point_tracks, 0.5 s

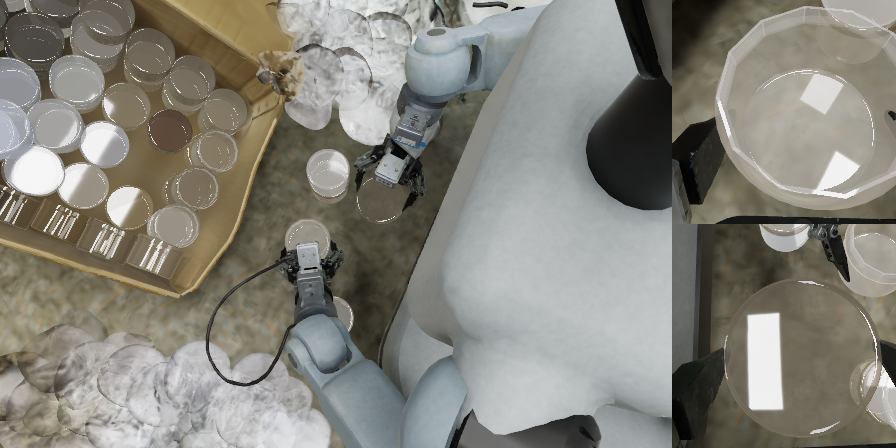R 85 -45 904, -22 64 74, -91 -40 8, 93. L -60 41 997, -11 -52 85, 99 -14 4, 92. Camera 1085, 0 -23 -97
0: (399.8, 154.5, 0.815)
1: (406.9, 212.5, 0.899)
2: (353.3, 189.4, 0.908)
10: (311.9, 277.8, 0.895)
11: (334.0, 239.3, 0.999)
12: (282.1, 246.9, 0.995)

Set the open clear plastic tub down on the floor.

0: (406.0, 166.8, 0.947)
1: (410.1, 215.6, 1.031)
2: (367.9, 197.4, 1.040)
10: (301.9, 286.7, 0.972)
11: (312.4, 248.7, 1.078)
12: (271.7, 263.4, 1.069)
